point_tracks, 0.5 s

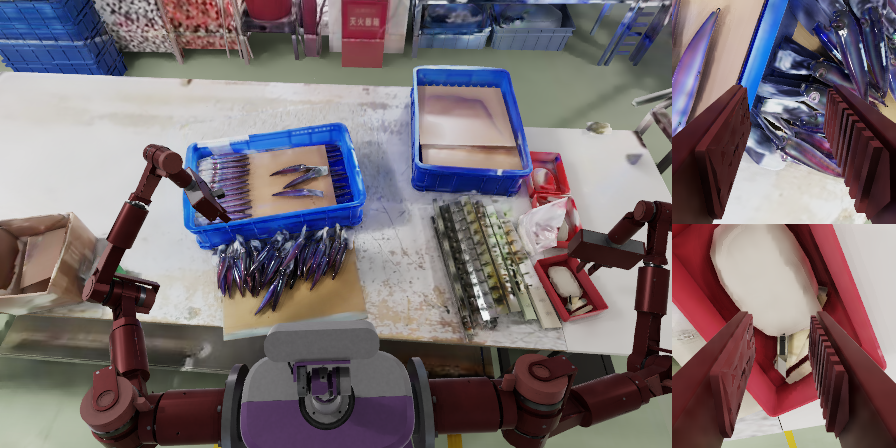R 746 137 1222, 3 57 82, 96 23 -19, 24. L -346 -27 1262, 39 50 77, 49 60 -63, 32. Camera 1221, -2 -57 -82
0: (605.7, 249.0, 1.124)
1: (577.2, 267.9, 1.227)
2: (592.9, 271.6, 1.218)
10: (199.2, 193.4, 1.169)
11: (227.0, 220.1, 1.245)
12: (221.6, 210.3, 1.279)

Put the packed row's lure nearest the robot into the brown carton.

10: (205.2, 184.4, 1.221)
11: (232.3, 210.3, 1.295)
12: (230.8, 199.1, 1.326)
